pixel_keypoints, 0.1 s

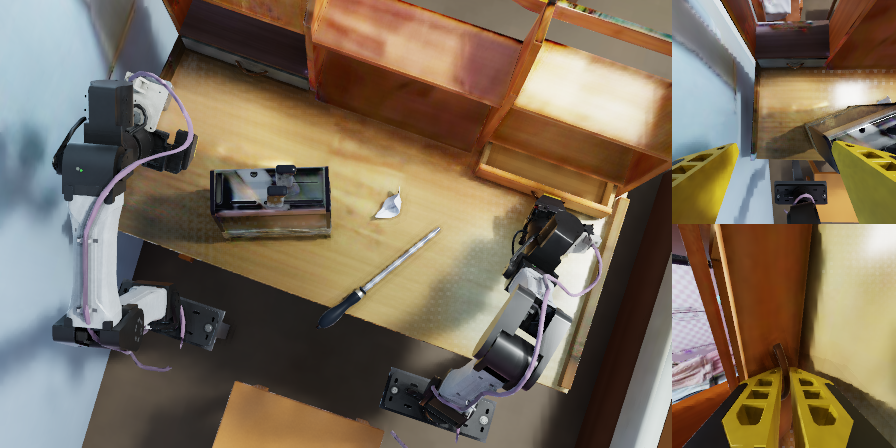R 417 -40 1507, 29 -61 73, -18 72 67, 7. L -289 -149 1227, 14 -31 94, 95 31 -4, 94. Camera 1507, 0 -18 -98

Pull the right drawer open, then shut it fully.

R701540497707478500703488497
